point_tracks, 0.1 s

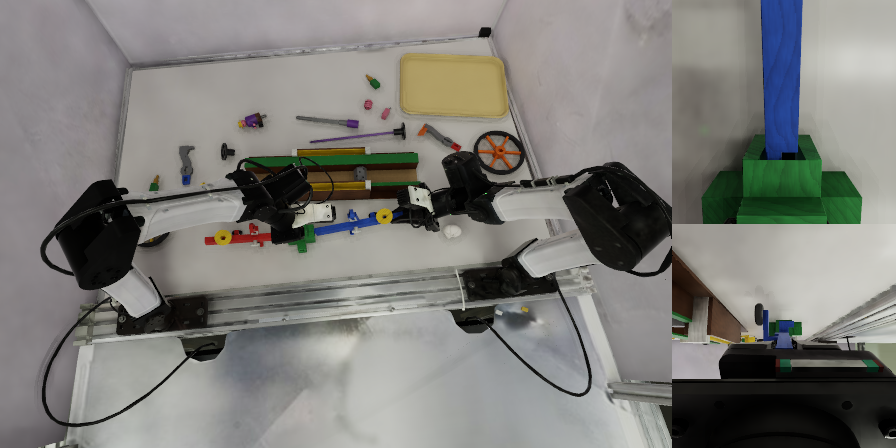R 139 -16 875, -87 26 41, 11 93 -35, 14. L -87 16 886, 29 30 91, 12 93 -35, 34. Camera 885, -2 -36 -93
0: (446.0, 202.8, 0.826)
1: (393.9, 210.7, 0.881)
2: (396.3, 224.0, 0.869)
10: (277.4, 214.0, 0.777)
11: (300.3, 241.4, 0.876)
12: (298.4, 220.1, 0.895)

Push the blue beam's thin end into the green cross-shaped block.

0: (445.5, 202.3, 0.826)
1: (393.9, 212.7, 0.879)
2: (395.3, 220.6, 0.872)
10: (277.4, 214.8, 0.778)
11: (299.5, 235.6, 0.883)
12: (298.8, 227.8, 0.890)
